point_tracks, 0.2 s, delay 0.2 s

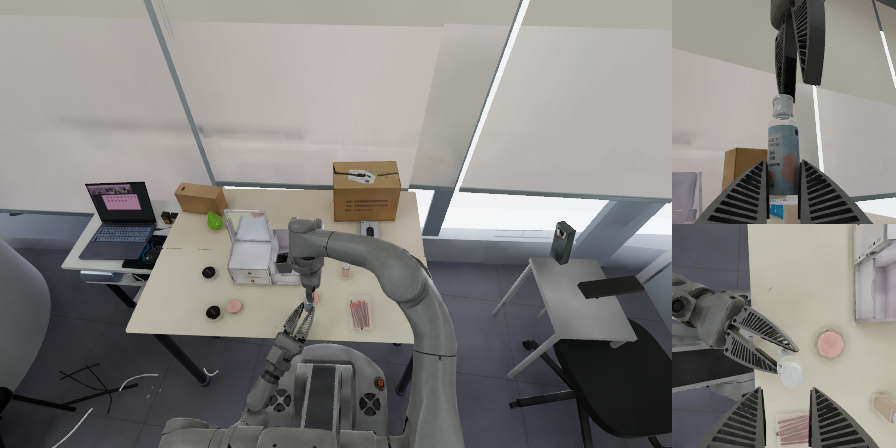R -78 229 1165, 0 63 78, 8 -77 63, 44. L -100 295 1243, 47 -87 17, 86 40 -31, 29. Camera 1264, 0 -64 -77
0: (310.1, 274.4, 1.071)
1: (311.0, 302.1, 1.145)
2: (313.3, 284.8, 1.185)
10: (290.8, 339.4, 1.222)
11: (313.3, 311.2, 1.235)
12: (301.7, 304.6, 1.250)

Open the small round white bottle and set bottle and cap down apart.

0: (306.6, 275.6, 1.071)
1: (308.0, 303.6, 1.143)
2: (310.3, 286.4, 1.183)
10: (293.2, 343.2, 1.226)
11: (313.7, 314.0, 1.237)
12: (304.6, 308.9, 1.249)
